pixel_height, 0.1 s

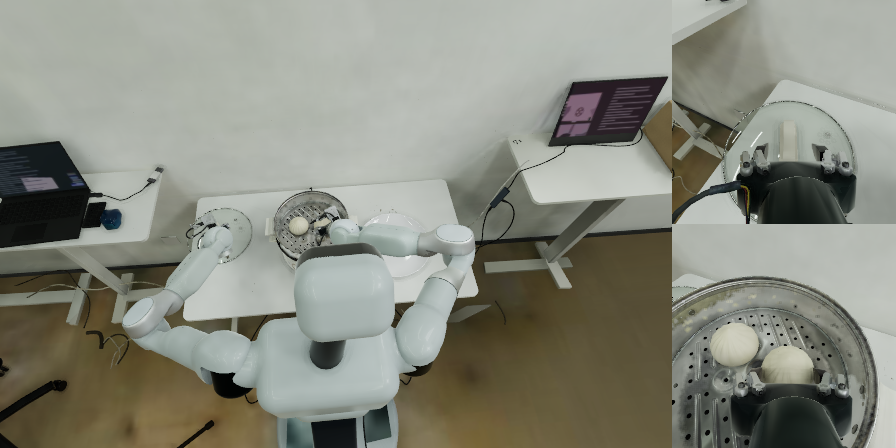R -70 1297 779, -29 76 58, 89 0 45, 73. L -524 1347 790, -33 74 58, 87 0 49, 66. Camera 1461, -1 86 52, 100 2 0

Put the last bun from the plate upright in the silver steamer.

R323226159500500500477 L216230113500500500499
